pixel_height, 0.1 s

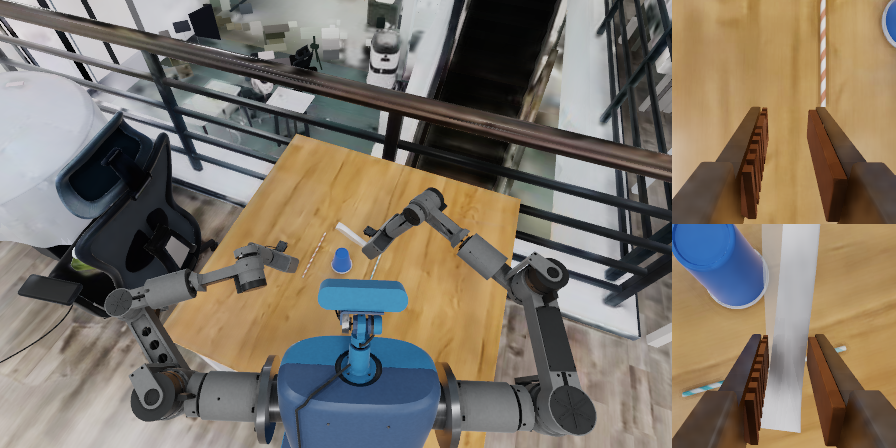R 110 1008 604, -29 93 23, 63 0 78, 17. L -170 1009 552, 17 90 41, 92 0 -38, 17. Camera 1138, 0 82 57, 100 0 0

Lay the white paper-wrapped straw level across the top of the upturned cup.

R371247129500500500497 L284261128500500500501
